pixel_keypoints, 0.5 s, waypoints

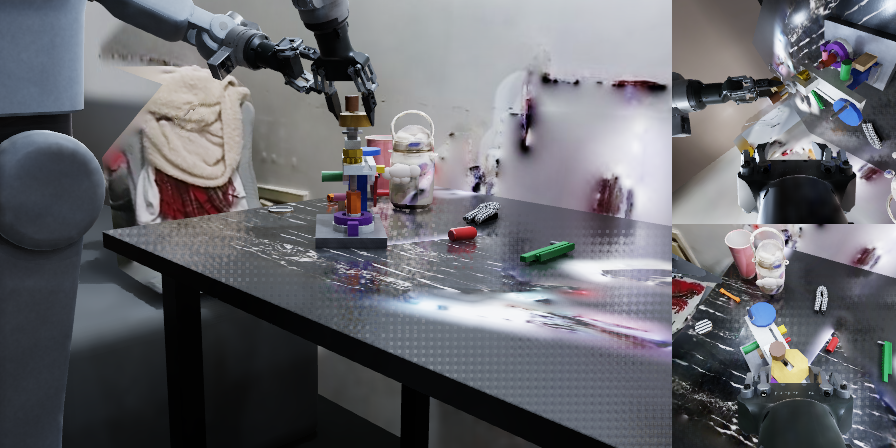R 33 -170 1210, 26 75 61, 87 8 -48, 54. L -14 -269 1347, 75 37 -55, 21 65 73, 66. Camera 304, 0 -98 -22

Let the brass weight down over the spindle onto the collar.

R499247511500343509537344511 L446255500497309501487249499
